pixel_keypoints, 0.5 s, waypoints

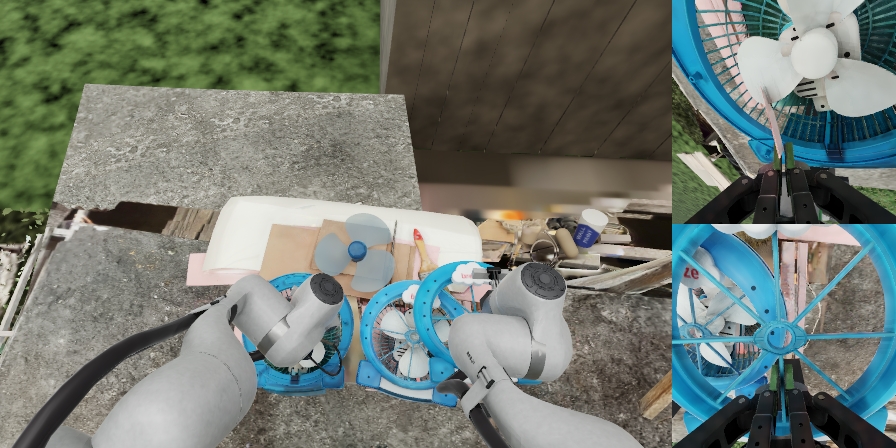R 324 256 965, 0 49 87, 100 1 -1, 5. L -140 313 1023, -37 58 73, 90 42 12, 2. Camera 1209, 0 -49 -87

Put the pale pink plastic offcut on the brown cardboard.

R660646500640669500648669500 L452663413441697421434693422
